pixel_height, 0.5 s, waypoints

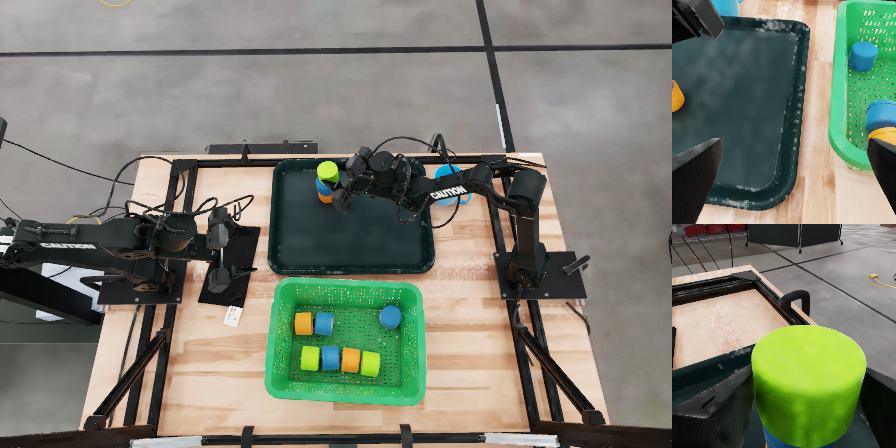R -26 901 557, -85 31 43, 46 1 89, 51. L -201 839 317, 83 54 11, 13 0 -99, 80. Camera 1036, -1 91 42, 100 1 0

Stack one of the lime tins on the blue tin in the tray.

R328176115503500508487 L251252197500500500500
